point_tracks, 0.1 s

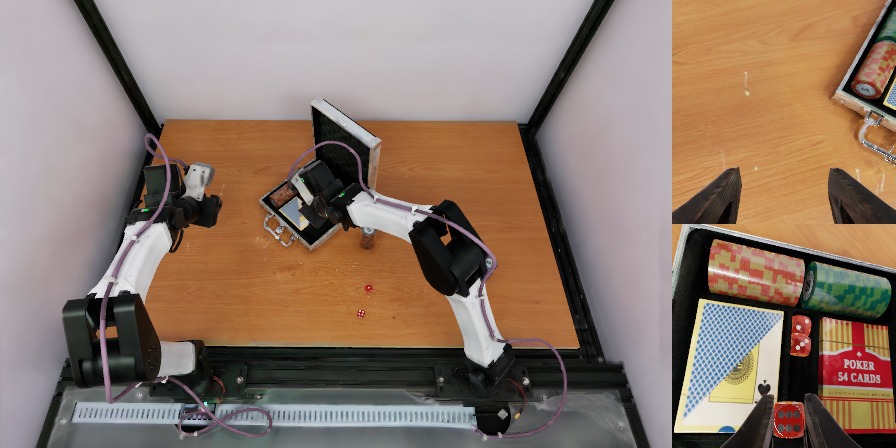R -59 -53 1061, -33 -8 94, 65 -74 16, 14. L -296 -50 968, 15 -20 97, 97 21 -11, 46. Camera 952, -1 -52 -85
0: (327.2, 204.7, 0.948)
1: (308.3, 207.9, 1.058)
2: (317.1, 198.1, 1.064)
10: (181.9, 211.5, 0.852)
11: (221.7, 205.3, 0.965)
12: (195.0, 199.6, 0.972)

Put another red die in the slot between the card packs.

0: (326.4, 200.1, 0.953)
1: (311.2, 200.1, 1.066)
2: (316.5, 194.5, 1.068)
10: (181.9, 211.5, 0.852)
11: (221.8, 205.3, 0.965)
12: (195.1, 199.6, 0.972)
